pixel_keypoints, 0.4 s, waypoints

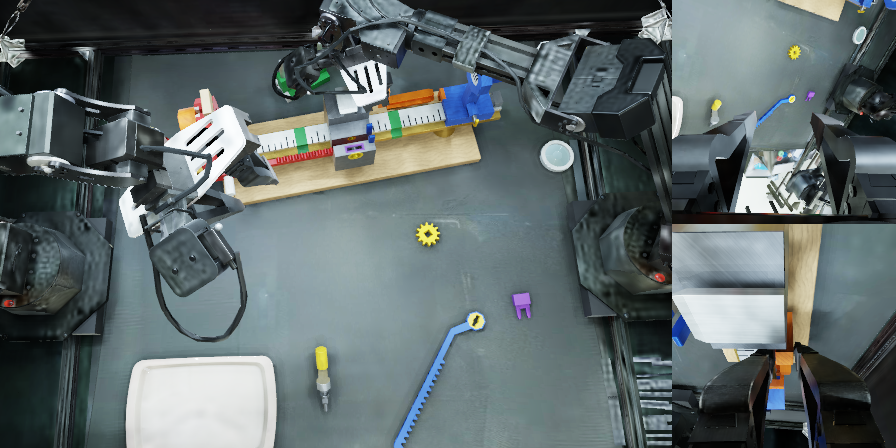R 71 -211 858, 28 24 93, -18 -94 30, 14. L -86 -33 565, 51 16 84, 77 -52 -37, 43. Camera 885, 0 -27 -96

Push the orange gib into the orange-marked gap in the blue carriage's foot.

R528231488545302494543285489 L327407500442424499395478502
